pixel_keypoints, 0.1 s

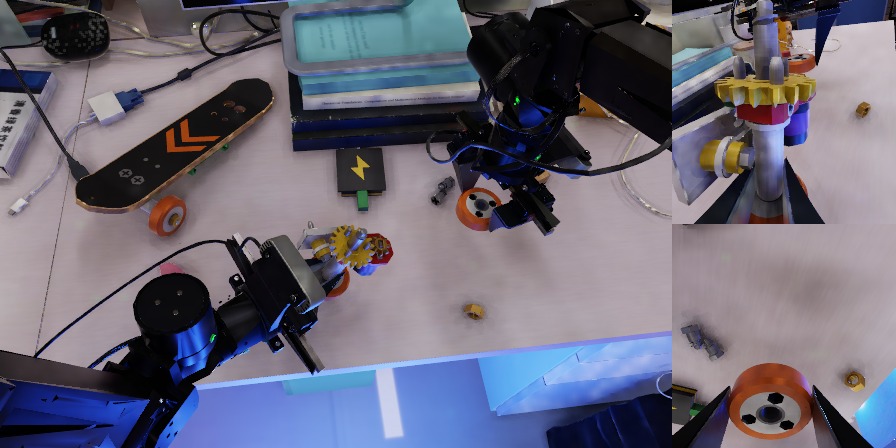R 172 -20 618, -7 53 84, 42 78 -46, 54. L -7 52 578, 79 -42 46, 56 80 -23, 18. Camera 605, 0 -49 -87

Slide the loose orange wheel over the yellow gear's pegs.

R665369408612458409625493438 L400651500499580504488559496
